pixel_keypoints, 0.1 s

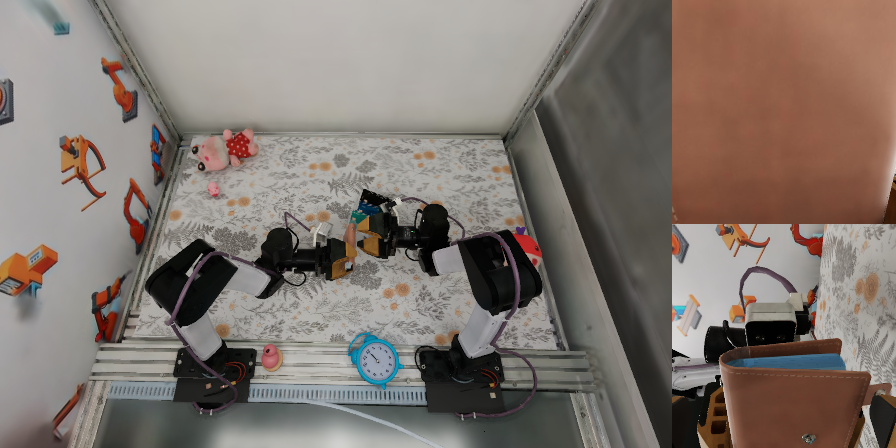R 65 32 894, -100 0 6, 5 47 88, 93. L 37 92 869, 100 2 4, 5 -50 -87, 77. Camera 946, -1 -48 -87

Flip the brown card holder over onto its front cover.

R583521496536508503537540506 L467556501516546507512568498
